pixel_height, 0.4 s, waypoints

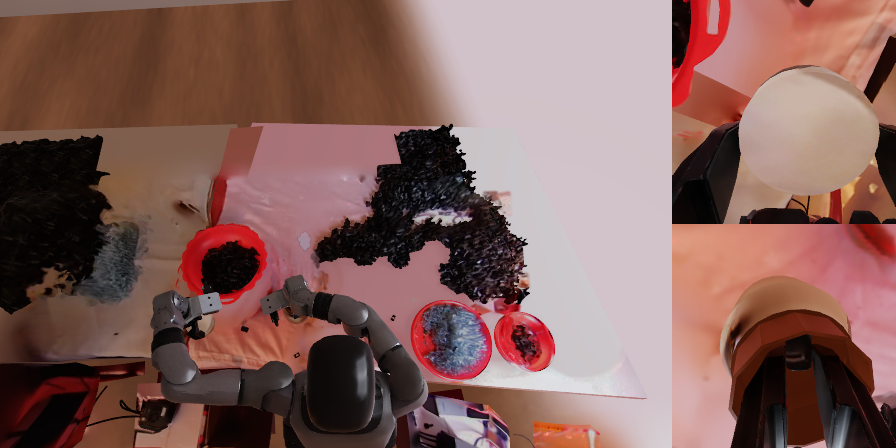R -111 1103 387, -11 99 11, -37 -15 92, 13. L -346 1034 310, 14 99 4, 32 -1 -95, 69. Camera 1175, 1 86 51, 100 -1 0

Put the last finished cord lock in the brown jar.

R294303066500499500487 L200322142500500500459
